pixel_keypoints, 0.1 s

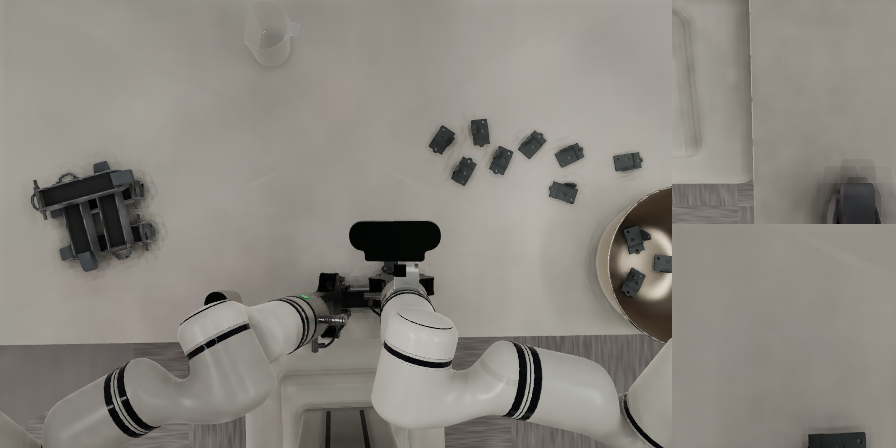R 96 81 698, 9 -8 99, 100 -2 -9, 28. L 9 114 694, 32 2 95, -2 -100 3, 30. Camera 720, 0 -3 -100

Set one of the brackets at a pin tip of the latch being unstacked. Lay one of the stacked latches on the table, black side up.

R566611498545583499580582498 L476632504504602504504622505
